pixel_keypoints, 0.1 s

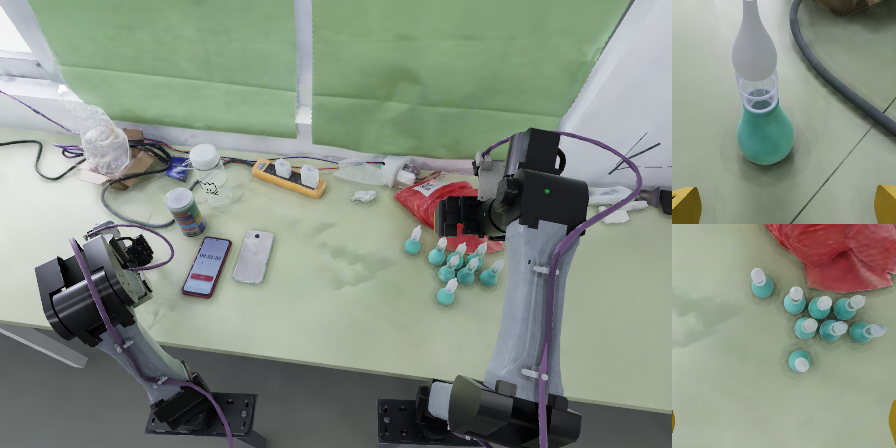R 243 -1 670, -1 10 99, 100 4 1, 93. L -537 63 943, -53 -33 78, 80 -49 34, 73. Camera 871, 1 -57 -82

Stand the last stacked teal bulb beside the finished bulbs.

R667486500 L285565493297517490256550485
